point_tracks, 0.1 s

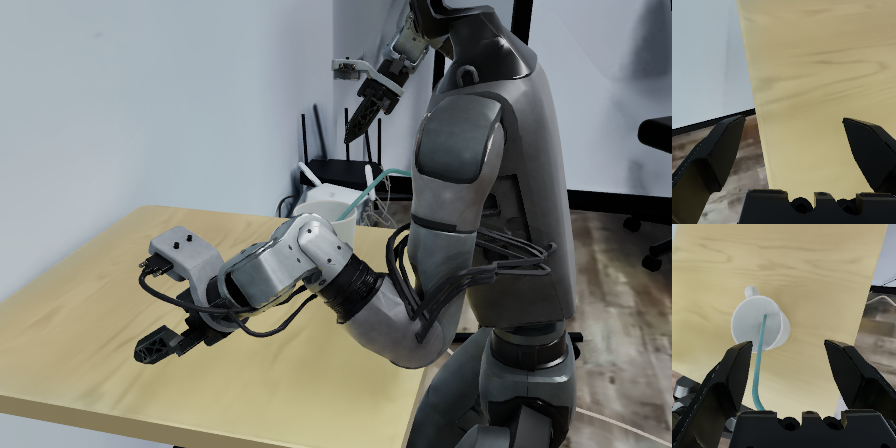R 23 -135 1181, -55 83 7, -1 -9 100, 60. L -178 119 810, -66 42 63, 51 -36 78, 82. Camera 508, 0 -92 -38
0: (393.1, 73.5, 1.172)
1: (351.3, 137.4, 1.141)
2: (349.9, 138.5, 1.221)
10: (234.7, 294.5, 0.735)
11: (201.8, 313.3, 0.850)
12: (137.2, 358.2, 0.770)

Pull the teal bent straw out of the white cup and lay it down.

0: (388.0, 75.5, 1.174)
1: (353.5, 140.3, 1.133)
2: (355.3, 148.0, 1.212)
